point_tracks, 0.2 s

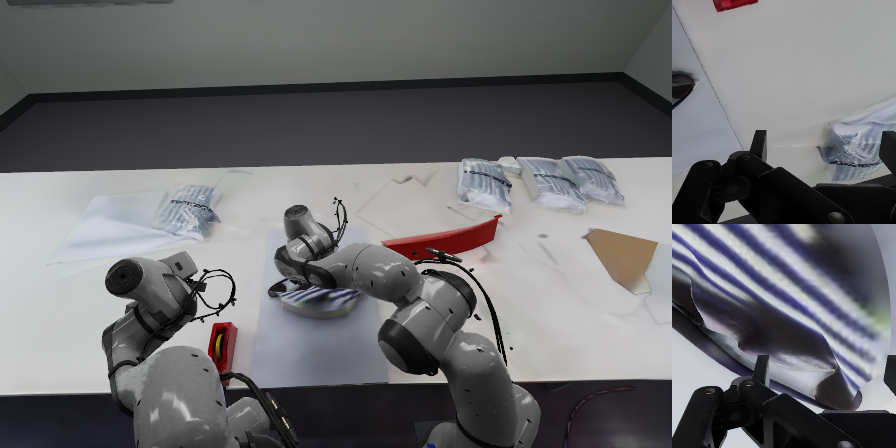R -110 192 1116, 2 67 74, -53 64 -56, 89. L -455 179 895, -15 23 96, -97 -21 -10, 89. Camera 1131, -2 -65 -76
0: (303.7, 256.3, 1.026)
1: (315.0, 264.8, 1.146)
2: (298.0, 286.0, 1.085)
10: (169.1, 281.8, 0.779)
11: (165.9, 279.9, 0.889)
12: (203.0, 286.9, 0.900)

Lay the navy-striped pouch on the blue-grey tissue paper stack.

0: (315.2, 254.7, 1.011)
1: (325.3, 262.7, 1.132)
2: (309.2, 284.6, 1.072)
10: (169.1, 281.7, 0.779)
11: (165.9, 279.9, 0.889)
12: (203.0, 286.8, 0.900)
